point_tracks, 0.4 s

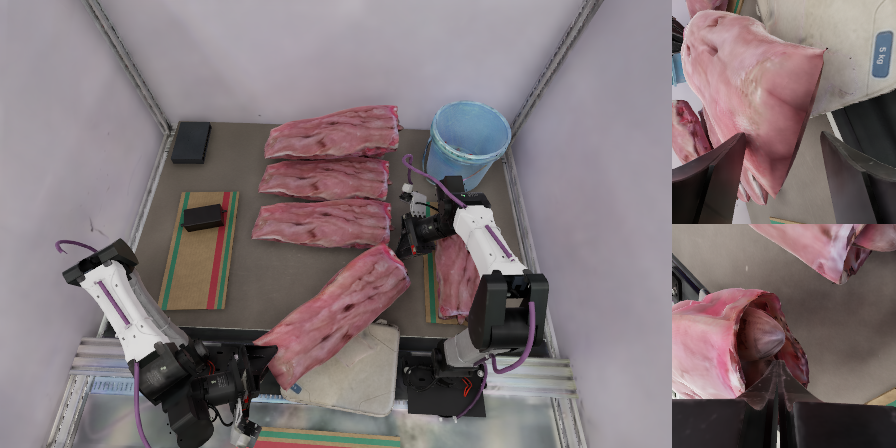R 150 78 906, -68 30 67, 71 2 71, 0. L -142 294 780, 85 1 52, -34 77 54, 63. Camera 968, 0 -47 -88
0: (438.5, 242.8, 0.826)
1: (394.1, 255.7, 0.899)
2: (398.8, 255.4, 0.913)
10: (211.3, 373.1, 0.717)
11: (264.8, 372.4, 0.802)
12: (274.0, 350.4, 0.758)

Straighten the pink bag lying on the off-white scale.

0: (442.7, 259.7, 0.765)
1: (394.4, 271.5, 0.838)
2: (399.5, 271.1, 0.852)
10: (204.5, 365.0, 0.703)
11: (260.9, 356.4, 0.789)
12: (267.0, 338.0, 0.741)
